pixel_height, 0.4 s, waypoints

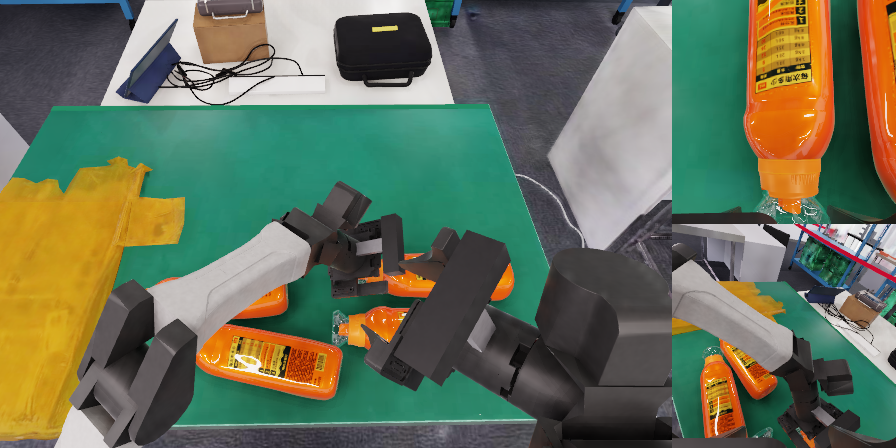R 59 380 176, -70 34 63, 54 -33 78, 72. L 42 672 370, 54 81 22, 1 25 -97, 74. Camera 715, 1 81 58, 100 -1 0

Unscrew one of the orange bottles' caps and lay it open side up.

R391300334500500500500 L353277037495498502501
